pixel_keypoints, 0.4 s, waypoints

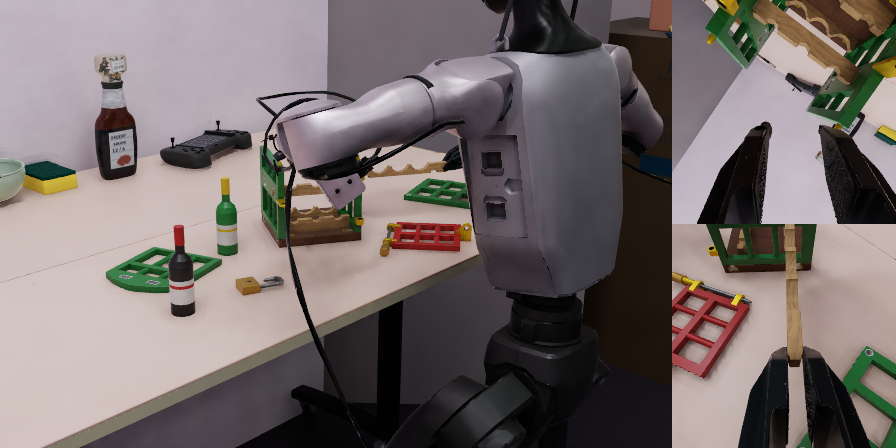R 181 -96 1470, -83 55 -5, -26 -31 92, 8. L -39 -98 1264, -7 6 100, -78 61 -9, 29. Camera 466, 0 -95 -32

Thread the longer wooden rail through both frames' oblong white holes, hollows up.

R672351499613414502609410497 L467371503438411498475394503
